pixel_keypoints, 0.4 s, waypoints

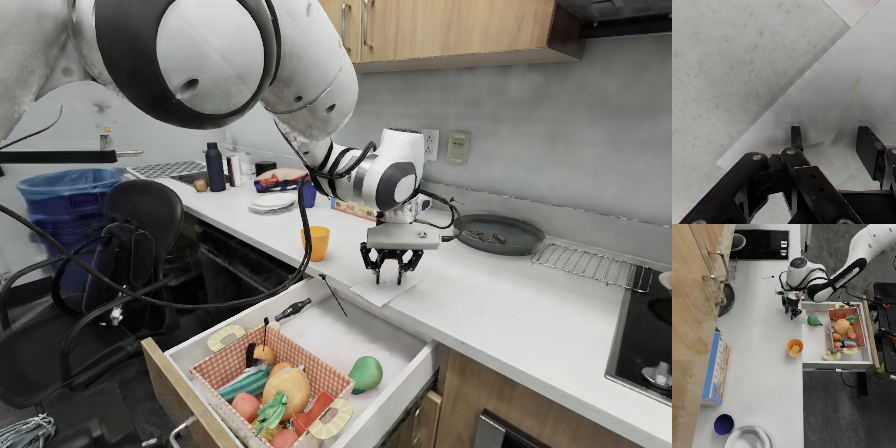R 123 129 771, 0 87 49, -100 -3 6, 45. Camera 616, 0 -93 -37

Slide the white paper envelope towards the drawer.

R551526479561595477535593477
